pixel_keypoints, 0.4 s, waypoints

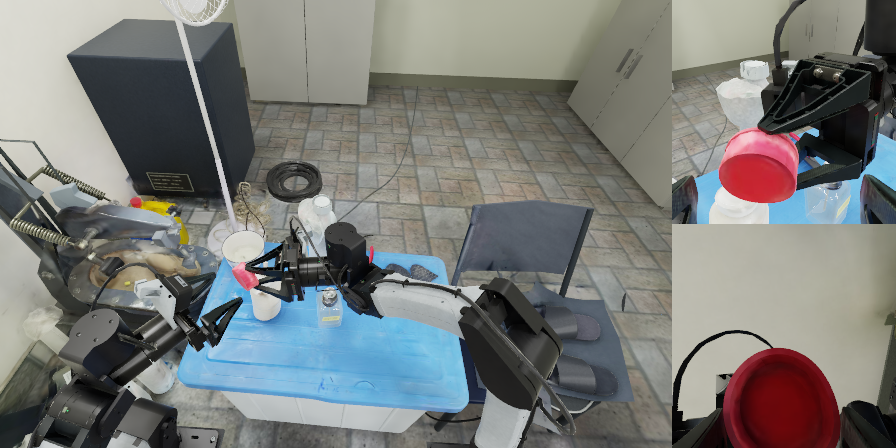R -153 99 655, -100 6 3, 7 72 69, 53. L -202 117 598, 66 -51 55, 75 48 -45, 76. Camera 791, 2 -69 -72

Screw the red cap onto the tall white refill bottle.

R483565479418560488420576448 L324670500406625492372575497
